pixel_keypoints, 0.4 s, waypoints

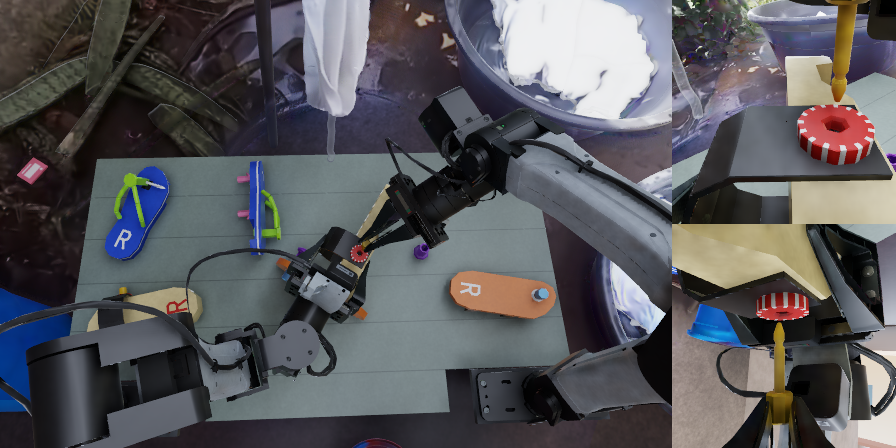R 47 24 590, -77 53 36, 49 85 -19, 11. L 10 49 674, 47 -77 42, 86 51 -3, 75. Camera 883, 2 -31 -95

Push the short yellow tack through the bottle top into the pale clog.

R608457502530519501537538504 L468646502522559502492534500
